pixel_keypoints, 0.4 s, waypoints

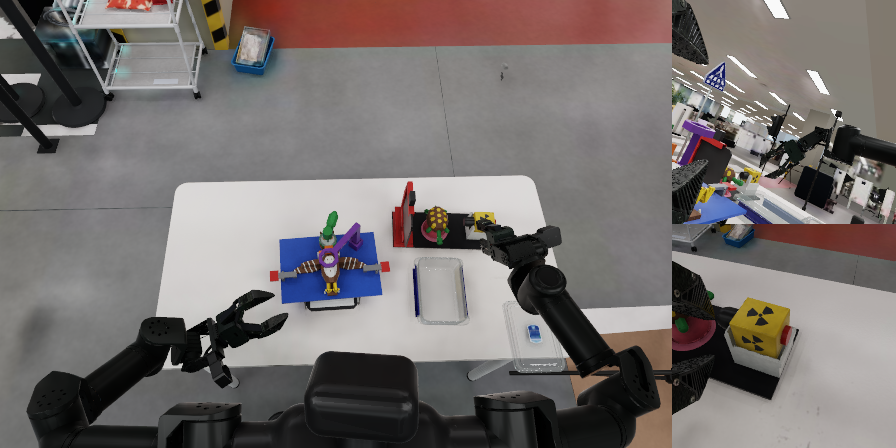R 415 28 1298, -9 -16 98, 25 95 18, 34. L -123 186 1084, 89 -45 4, 30 66 69, 85. Camera 1280, 1 -45 -89

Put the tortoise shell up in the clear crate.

R644517493621503498635528492 L405650500456631498442598502
